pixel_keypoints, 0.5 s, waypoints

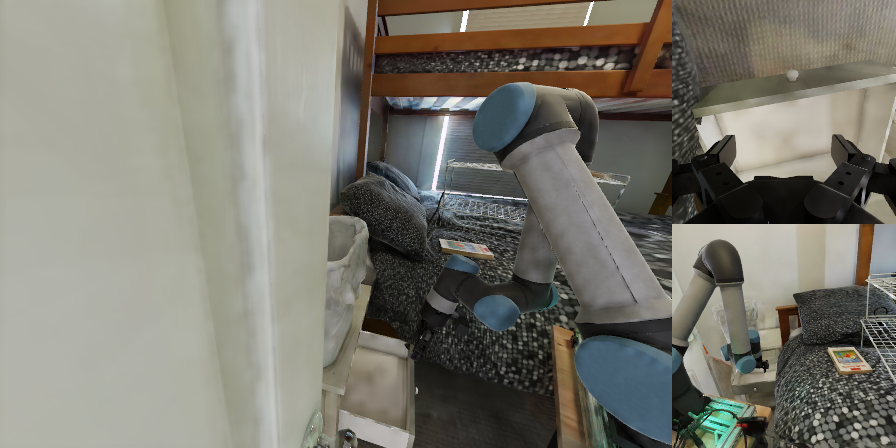R 232 362 733, -35 89 29, -37 15 -92, 85. Camera 456, 4 -94 -34

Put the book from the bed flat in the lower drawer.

R637554489629593498609609544
